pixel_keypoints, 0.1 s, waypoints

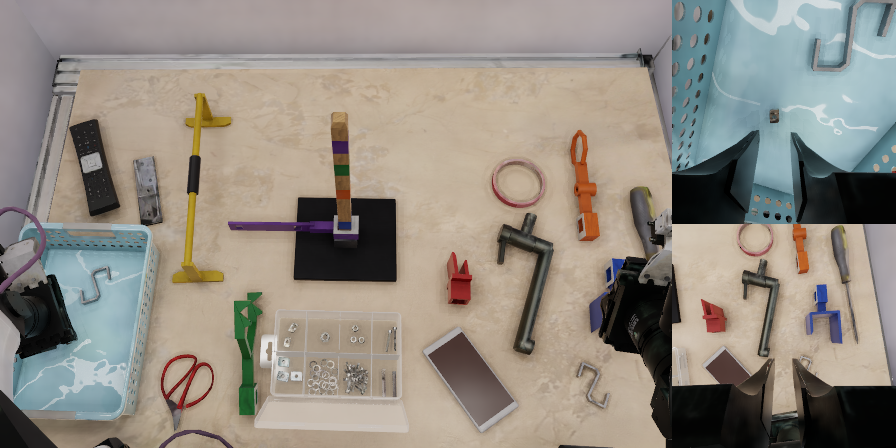R 338 93 743, 12 -42 90, 99 13 -7, 17. L -426 170 958, -10 9 99, 94 -33 13, 28. Camera 983, -2 -40 -92

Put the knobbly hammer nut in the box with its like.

R814708500767612500794618500 L201675527243656524216669525
